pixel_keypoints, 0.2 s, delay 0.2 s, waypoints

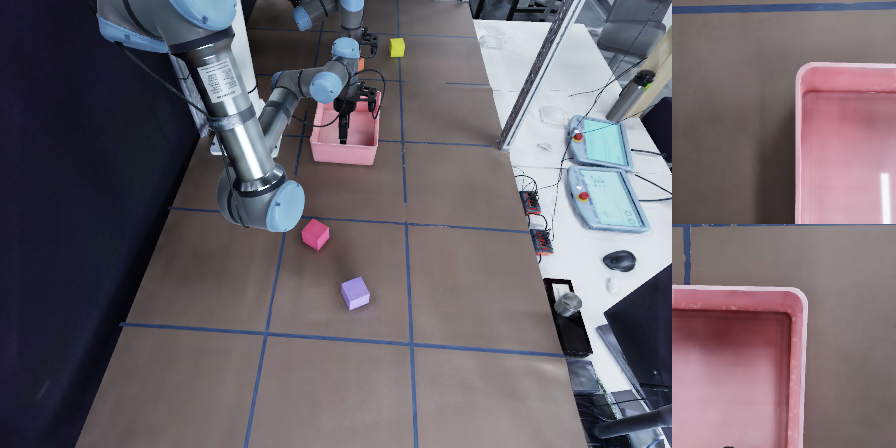R 28 -303 1279, 0 57 82, -8 82 -57, 87. L 53 -557 1460, 0 58 82, -9 81 -57, 87. Camera 1017, 0 -58 -82

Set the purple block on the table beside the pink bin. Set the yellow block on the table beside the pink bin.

R509325501509351503507386498 L529238534527291535527270529
